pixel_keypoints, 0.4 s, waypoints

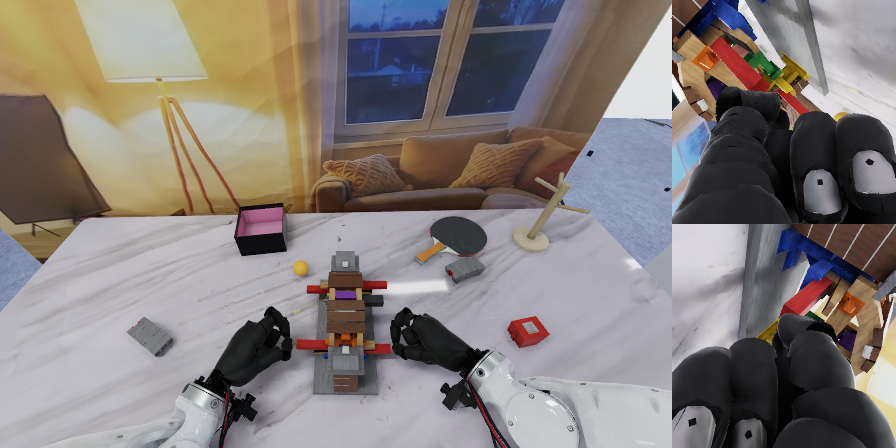R 106 220 551, -92 28 28, -14 43 -89, 0, tips -43 -125 185, -36 -129 188, -50 -116 104, -25 -109 113, -14 -106 107. L -86 207 547, 93 -12 35, -35 -63 70, 0, tips -9 133 200, -4 126 193, -23 116 122, -2 109 119, 11 106 112. Camera 619, -2 -72 -69

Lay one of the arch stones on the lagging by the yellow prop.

R631653492565665494566676494t500500500i500500500m500500500l500500500 L379686490446653491448667491t499500500i500500500l500500500
